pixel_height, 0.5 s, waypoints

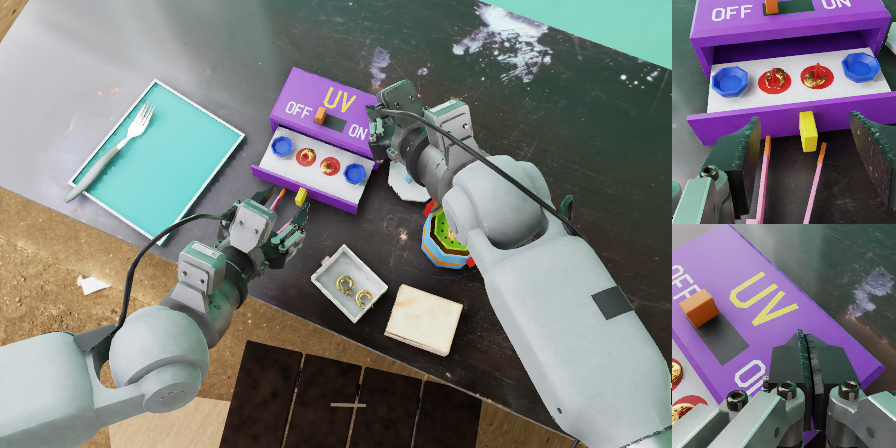R 48 786 403, -35 65 67, 88 0 47, 4. L -64 798 276, 37 56 74, 90 -1 -44, 47. Camera 863, 0 96 29, 100 0 0

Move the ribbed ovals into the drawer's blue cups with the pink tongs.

R428136181518488508535 L256236041534524480507
